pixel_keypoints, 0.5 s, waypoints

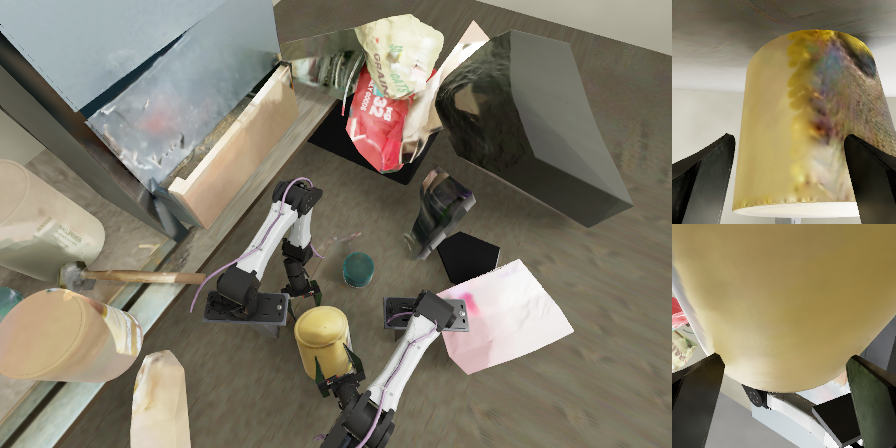R -13 393 975, -37 -55 75, -91 37 -18, 87. L -102 307 1116, 19 92 35, 95 -26 17, 78. Camera 1234, -1 -46 -89

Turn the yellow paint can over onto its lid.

R505745489508682499475704499 L461564475483606459459619461
